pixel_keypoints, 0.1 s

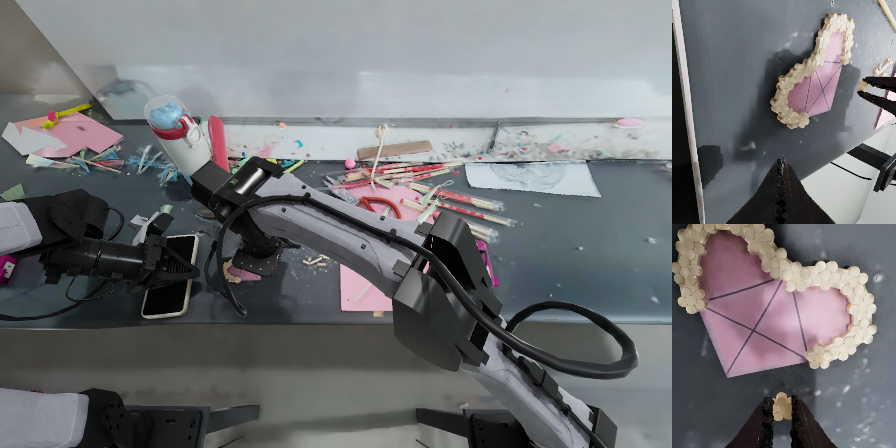R -136 72 571, -14 46 88, 28 -83 48, 11. L -266 89 543, 70 26 66, 69 -48 -54, 0. Camera 562, -1 -51 -86

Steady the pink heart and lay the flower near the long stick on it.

R424516501427564503433547498 L280555500360569500355575500
